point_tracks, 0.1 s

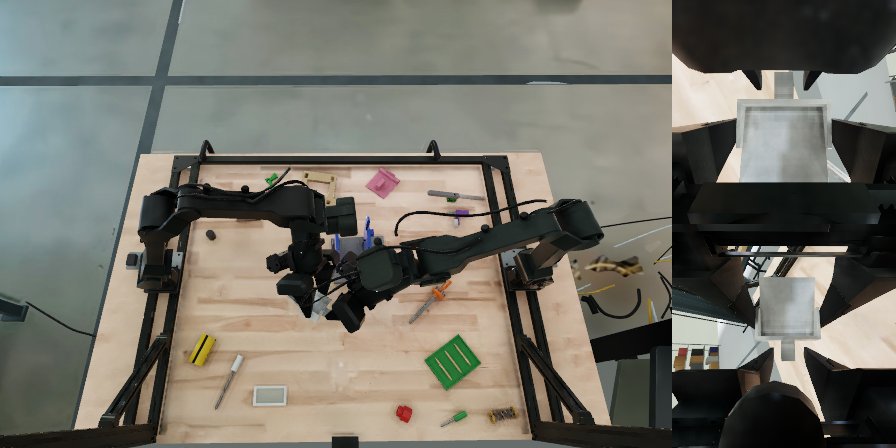R -4 180 819, -74 51 44, 35 -27 90, 34. L -42 165 827, 11 96 24, -35 27 -90, 74. Camera 1027, 1 -42 -91
0: (380.3, 285.8, 0.766)
1: (329.3, 318.1, 0.794)
2: (338.8, 305.9, 0.843)
10: (308.5, 248.7, 0.798)
11: (306.6, 314.4, 0.785)
12: (324.3, 294.2, 0.870)

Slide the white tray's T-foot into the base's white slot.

0: (378.5, 287.1, 0.767)
1: (327.6, 319.3, 0.796)
2: (337.1, 307.1, 0.844)
10: (308.5, 248.6, 0.798)
11: (310.8, 309.6, 0.803)
12: (320.9, 298.1, 0.851)
